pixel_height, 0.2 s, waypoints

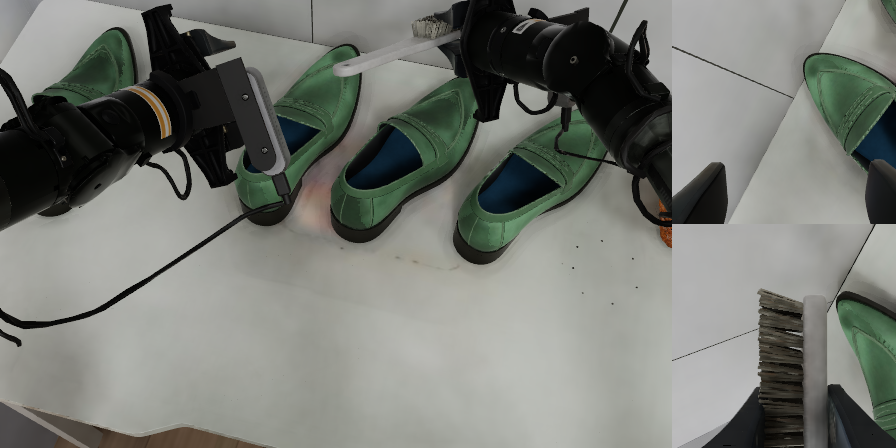R 124 543 536, -38 56 74, 8 82 -57, 23. L -99 517 443, 41 52 75, 31 69 -65, 58. Camera 763, 0 88 48, 100 0 0

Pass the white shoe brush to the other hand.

R451030221500500500477 L283089279522532500499
